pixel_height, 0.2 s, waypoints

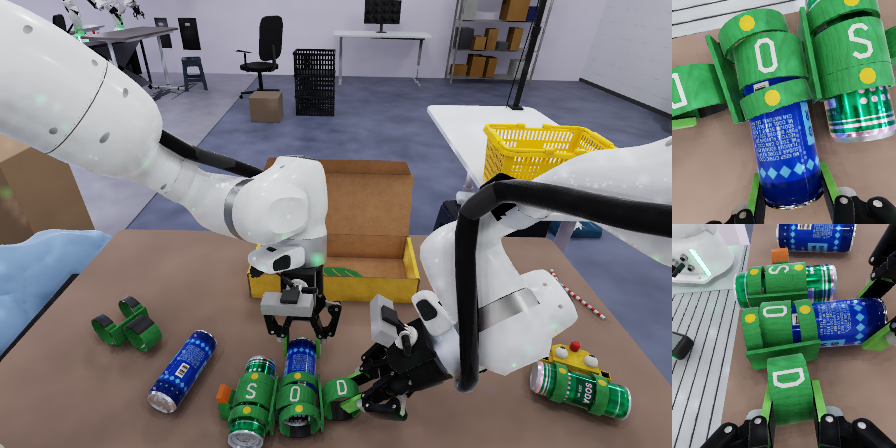R 31 553 361, -78 62 0, 1 1 100, 35. L -53 563 453, 0 94 -35, -100 1 4, 54. Camera 595, 1 54 84, 100 -1 0

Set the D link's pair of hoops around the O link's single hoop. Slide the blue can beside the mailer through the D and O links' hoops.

R352386043501503499465 L304361032497501500460
